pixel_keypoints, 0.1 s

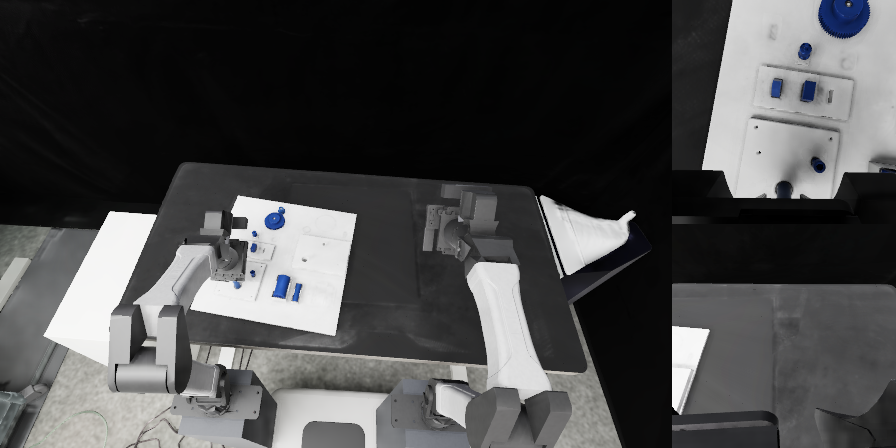R 249 41 836, 1 -20 98, 100 5 0, 72. L -265 146 937, -1 22 98, 100 3 0, 33. Camera 913, 3 -56 -83

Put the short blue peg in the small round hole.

R623549500586525500626528500 L382573463406579468387578468
